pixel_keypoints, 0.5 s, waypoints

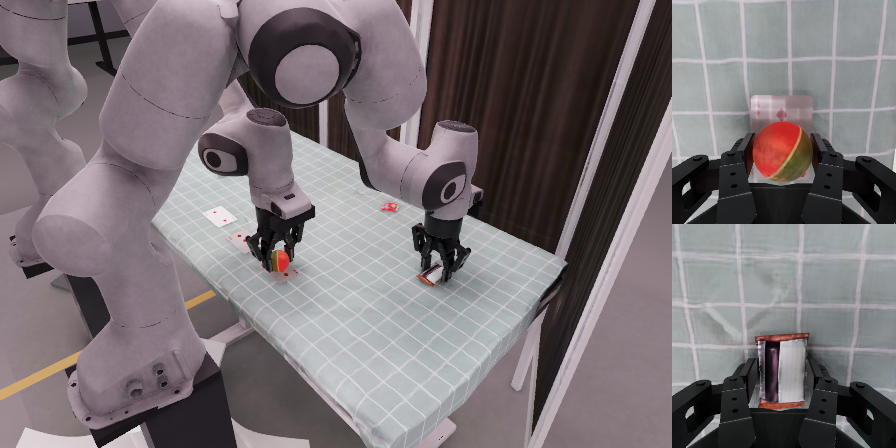R 217 98 1026, 1 83 56, 68 41 -61, 42. L -125 77 1035, 0 82 57, -76 37 -54, 45. Camera 679, 0 -83 -56

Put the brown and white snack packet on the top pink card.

R604500505590560499605574512 L439485500427566495459541506
